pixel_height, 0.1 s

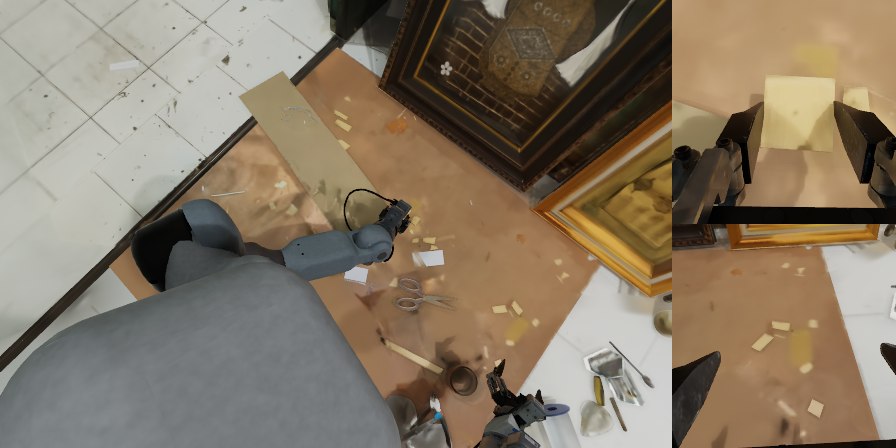R 460 959 -108, 57 55 62, 74 0 -67, 101. L 218 1139 375, 40 74 54, 80 1 -60, 45. Camera 1199, 0 96 28, 100 0 0

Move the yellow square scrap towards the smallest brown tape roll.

L402235053499492499493
